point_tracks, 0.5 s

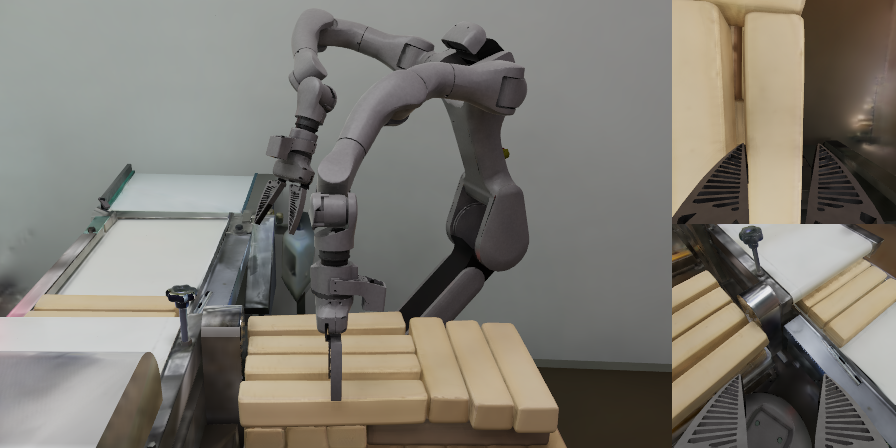R -148 1 1808, -30 95 -6, -79 -21 58, 99. L -2 305 1426, 0 98 20, 5 20 -98, 89. Camera 876, 0 -94 -34
0: (290.0, 177.5, 1.814)
1: (293.4, 229.7, 1.773)
2: (257.2, 219.3, 1.842)
10: (334.9, 323.3, 1.402)
11: (336.2, 395.1, 1.372)
12: (333.3, 371.7, 1.479)

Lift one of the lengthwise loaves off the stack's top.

0: (289.9, 177.5, 1.814)
1: (293.3, 229.7, 1.773)
2: (257.2, 219.3, 1.842)
10: (335.8, 323.2, 1.397)
11: (337.5, 395.2, 1.368)
12: (334.6, 372.0, 1.474)
